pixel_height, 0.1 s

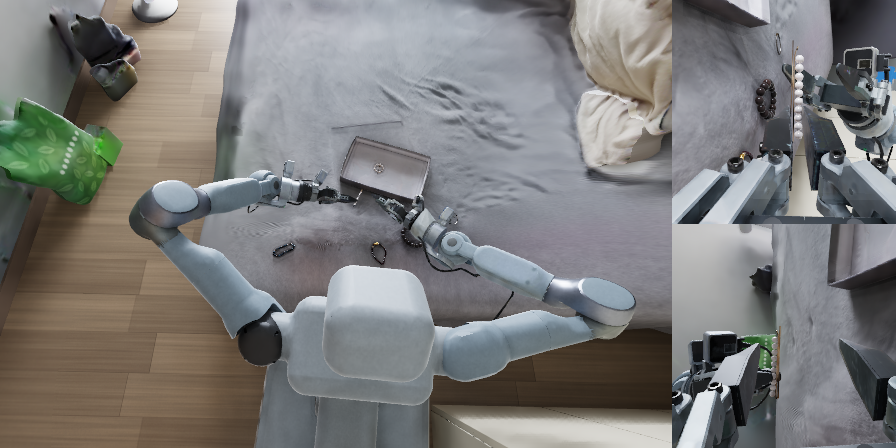R 141 1010 465, -72 26 64, 35 94 2, 54. L 67 1009 460, 96 29 -3, 28 -94 -20, 8. Camera 1149, 1 94 35, 100 -1 0

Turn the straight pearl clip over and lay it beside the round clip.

R375198144502506515501 L356198144493495487495
